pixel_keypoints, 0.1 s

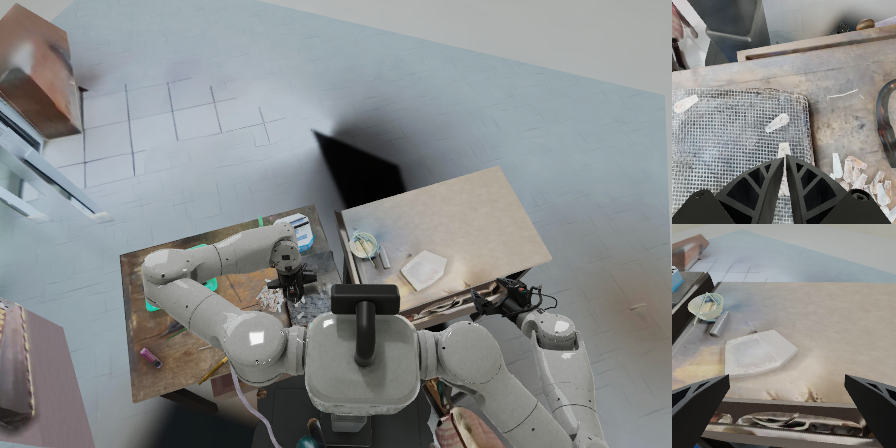R 449 192 1219, -34 -37 87, 92 -32 22, 89. L -129 240 1310, 6 73 68, -98 16 -8, 11. Camera 1347, 0 -50 -87

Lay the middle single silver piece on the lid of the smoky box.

L438571503442609504449606505
